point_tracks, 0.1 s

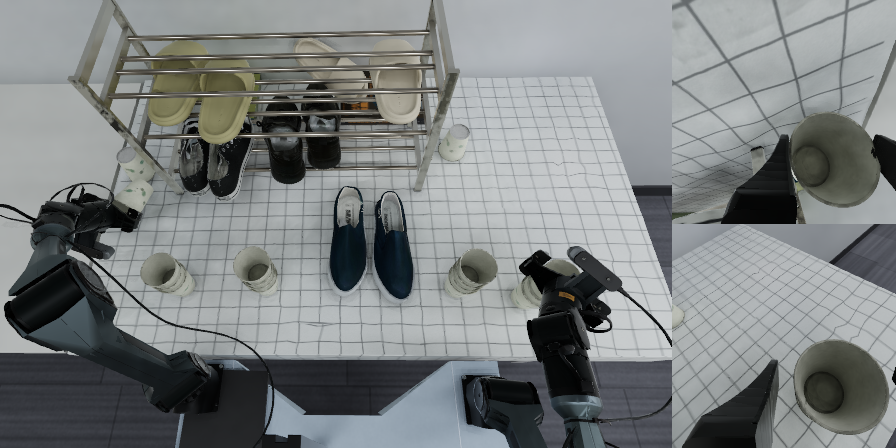R 430 98 697, 54 -27 80, 69 68 -24, 98. L -517 -31 896, -2 -13 99, -93 -35 -7, 72. Camera 869, -2 -41 -91
0: (561.7, 304.0, 0.601)
1: (538.9, 253.9, 0.711)
2: (591.6, 299.0, 0.683)
10: (90.6, 216.6, 0.777)
11: (103.7, 204.3, 0.893)
12: (140.6, 217.7, 0.899)

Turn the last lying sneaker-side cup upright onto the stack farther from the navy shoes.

0: (563.4, 304.1, 0.597)
1: (539.8, 253.7, 0.707)
2: (593.3, 299.3, 0.679)
10: (88.5, 215.4, 0.744)
11: (101.9, 200.3, 0.858)
12: (136.8, 221.5, 0.868)
